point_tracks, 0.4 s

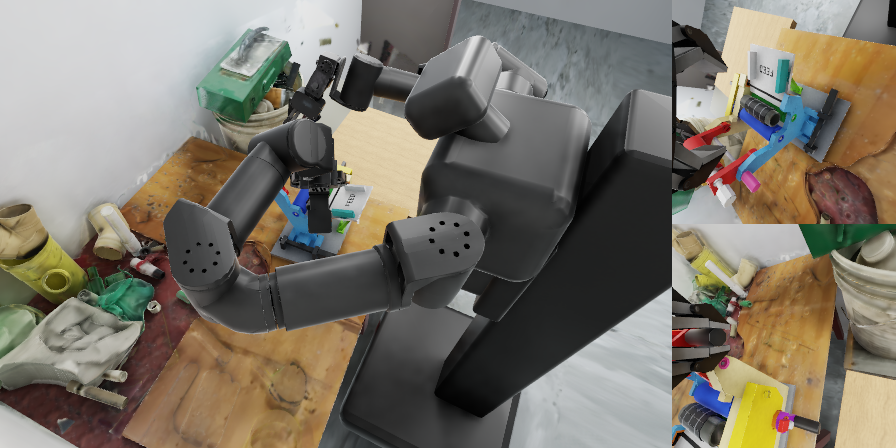R -121 -245 1124, -50 70 50, 85 51 13, 19. L -41 -96 968, -4 7 100, -100 3 -4, 82. Camera 1028, 0 -58 -82
0: (312.2, 95.5, 1.064)
1: (285.0, 129.6, 1.122)
2: (297.4, 137.4, 1.127)
10: (318.5, 172.6, 0.848)
11: (296.6, 183.1, 0.966)
12: (340.3, 182.2, 0.970)

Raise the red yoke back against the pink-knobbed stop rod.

0: (311.8, 95.7, 1.067)
1: (281.8, 128.0, 1.123)
2: (299.6, 139.3, 1.130)
